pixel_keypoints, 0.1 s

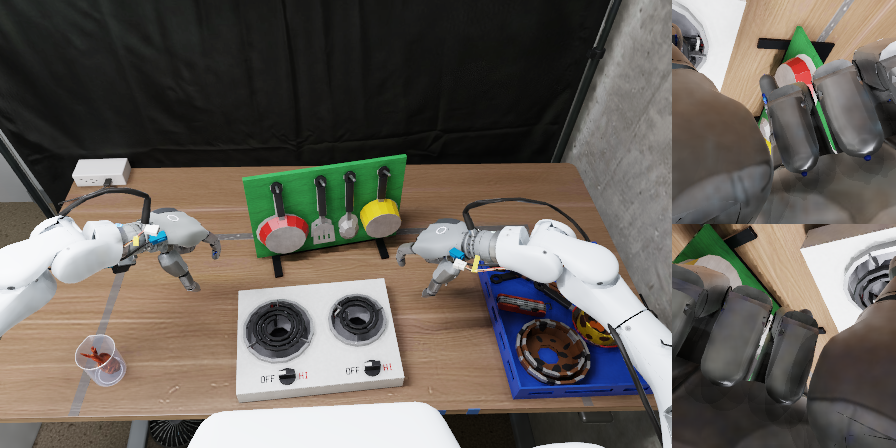R 167 106 1021, -6 60 80, 49 71 -50, 68, tips -72 -123 234, -69 -205 234, -30 -144 134, -9 -147 130, 10 -154 122. L -262 90 981, -1 65 76, 30 -72 62, 67, tips -70 130 226, -69 210 226, -30 153 127, -9 155 123, 10 161 115. Camera 1013, 0 -66 -75

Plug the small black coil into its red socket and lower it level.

done
